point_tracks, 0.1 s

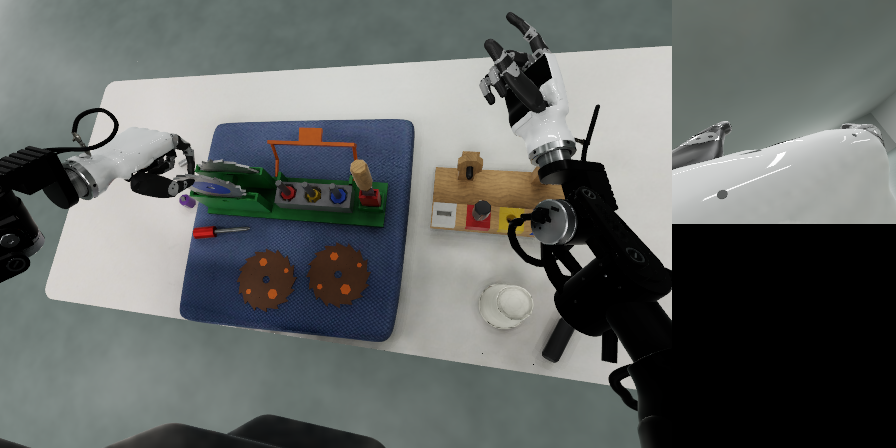R 204 -241 493, -57 -73 -37, 48 -67 57, 85, tips -34 88 226, -24 190 199, -40 120 159, -60 125 150, -80 130 142. L -225 -74 624, 65 26 71, 14 -96 23, 3, tips 36 135 218, 33 155 206, 41 123 159, 61 128 151, 82 135 145. Camera 745, -20 -25 -95
0: (534.8, 111.9, 0.538)
1: (487.1, 49.1, 0.463)
2: (508.0, 16.5, 0.523)
3: (-0.034, 0.088, 0.226)
4: (-0.024, 0.190, 0.199)
5: (-0.040, 0.120, 0.159)
6: (-0.060, 0.125, 0.150)
7: (-0.080, 0.130, 0.142)
10: (114.8, 147.4, 0.539)
11: (195.9, 171.0, 0.627)
12: (192.7, 184.5, 0.622)
13: (0.036, 0.135, 0.218)
14: (0.033, 0.155, 0.206)
15: (0.041, 0.123, 0.159)
16: (0.061, 0.128, 0.151)
17: (0.082, 0.135, 0.145)

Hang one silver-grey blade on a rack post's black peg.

0: (535.4, 117.0, 0.533)
1: (484.8, 55.5, 0.464)
2: (503.1, 24.5, 0.519)
3: (-0.034, 0.091, 0.226)
4: (-0.025, 0.188, 0.200)
10: (105.9, 142.3, 0.525)
11: (190.0, 167.6, 0.613)
12: (187.2, 179.6, 0.608)
